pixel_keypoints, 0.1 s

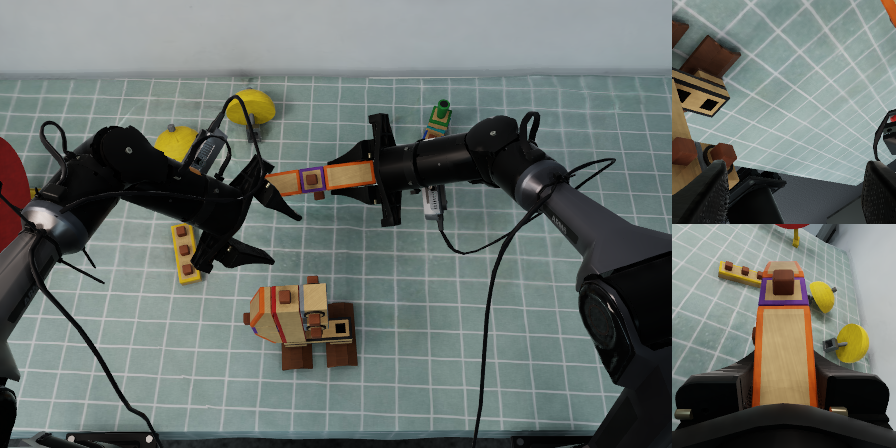R 7 -64 802, -81 8 58, -12 -99 -4, 31. L -73 12 714, 65 32 69, 54 -84 -11, 56. Camera 852, 0 -40 -92

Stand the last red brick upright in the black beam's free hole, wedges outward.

R581421491507450498503428495 L361468509457484508422564506
